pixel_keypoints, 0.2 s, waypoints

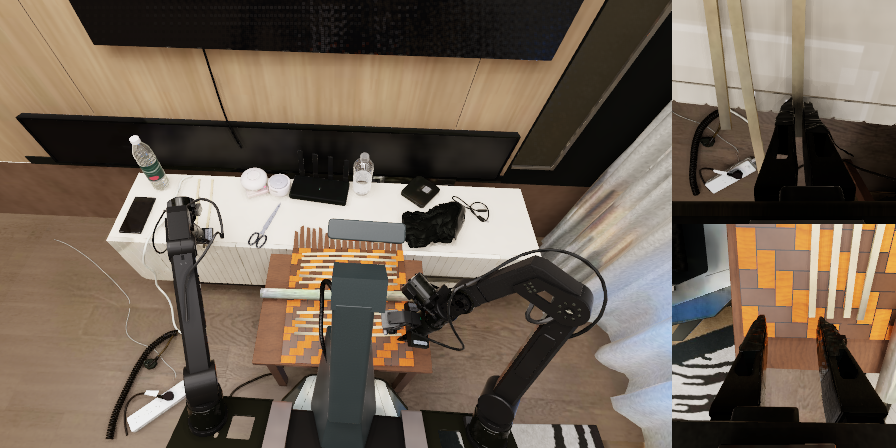R 170 279 930, -38 52 76, 2 -82 57, 29. L -445 58 1207, -3 24 97, 100 -6 5, 7. Camera 1049, 1 -56 -83

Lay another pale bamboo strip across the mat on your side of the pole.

R592638500566677498564645502 L349509450366519456361520456
